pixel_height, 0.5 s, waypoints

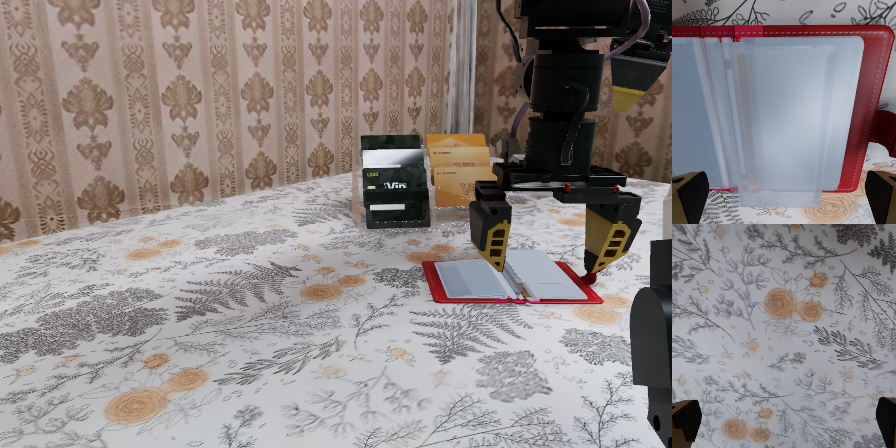R 367 58 722, -17 98 8, 45 1 89, 92. L 202 193 504, -1 100 -1, 100 1 -2, 86. Camera 228, 0 30 95, 100 0 0

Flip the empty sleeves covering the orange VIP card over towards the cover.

R624096170501500501499 L541279015500502501501
